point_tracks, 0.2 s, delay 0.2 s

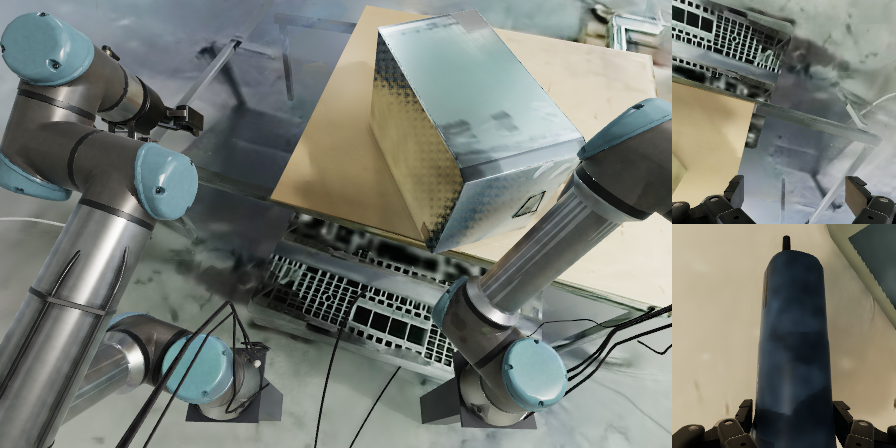R 722 -161 1060, -29 27 92, -79 -61 -7, 70. L -306 -176 704, 1 3 100, -100 -2 1, 88. Camera 933, 0 -51 -86
0: (634.7, 147.9, 0.950)
1: (603.0, 176.9, 1.063)
2: (579.6, 157.2, 1.057)
10: (138.9, 109.0, 0.584)
11: (144.5, 129.8, 0.704)
12: (201.6, 130.9, 0.703)

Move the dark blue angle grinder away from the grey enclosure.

0: (646.5, 155.8, 0.936)
1: (608.1, 180.4, 1.048)
2: (594.4, 168.8, 1.045)
